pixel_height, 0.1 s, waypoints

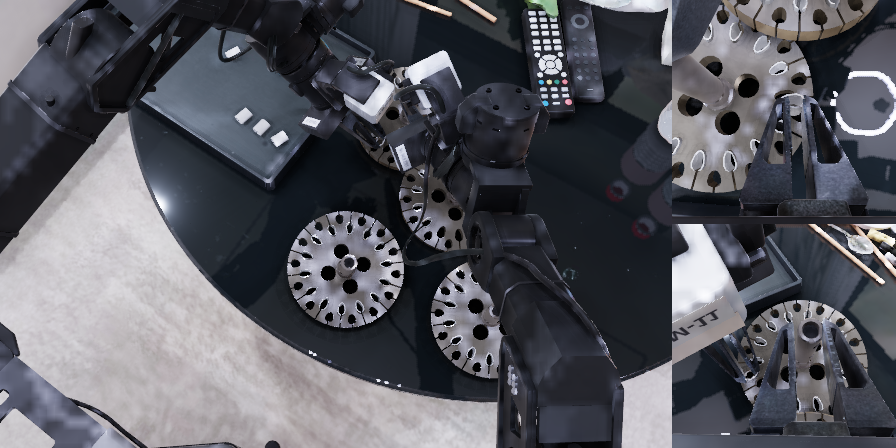R 89 657 404, -31 41 85, 89 -17 41, 17. L 46 728 392, 61 74 -28, -58 18 -79, 8. Camera 777, 0 93 35, 100 0 0

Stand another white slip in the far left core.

R416095121499499500490 L379139043500499500494
